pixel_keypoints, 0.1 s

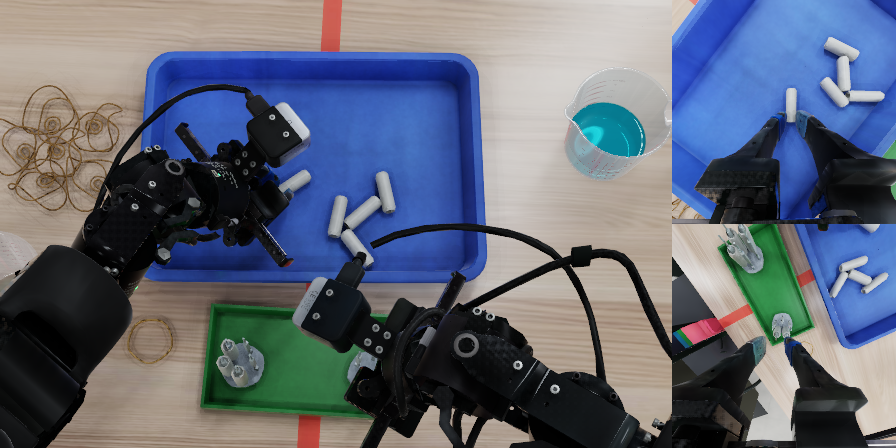R 34 122 810, -26 17 95, 48 -83 28, 22. L -56 -32 943, 45 -5 89, 60 76 -26, 12. Camera 900, 0 -32 -95

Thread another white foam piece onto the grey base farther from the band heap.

R593704478530741482551682481 L366451477447463479430431478
